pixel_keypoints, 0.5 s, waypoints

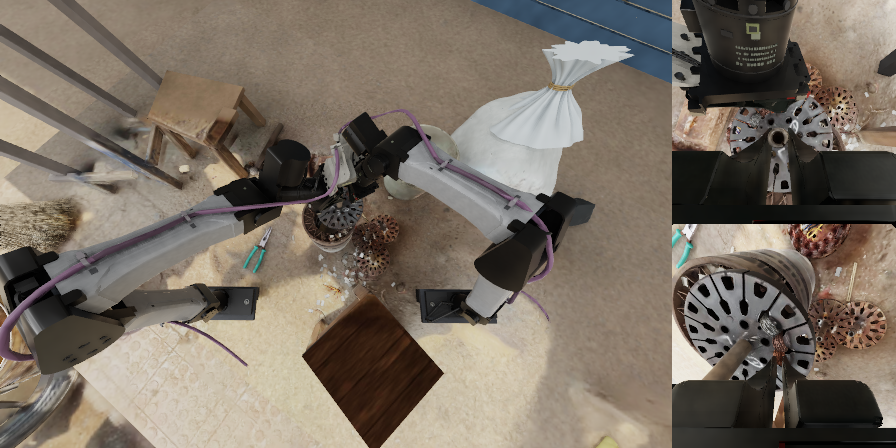R 49 -79 578, -36 14 92, 83 -40 39, 5. L 11 -76 512, 81 -12 57, 29 93 -22, 15. Camera 884, 0 -24 -97

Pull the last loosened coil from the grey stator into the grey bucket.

R540433437515457453519454447 L463462511504464513502455506
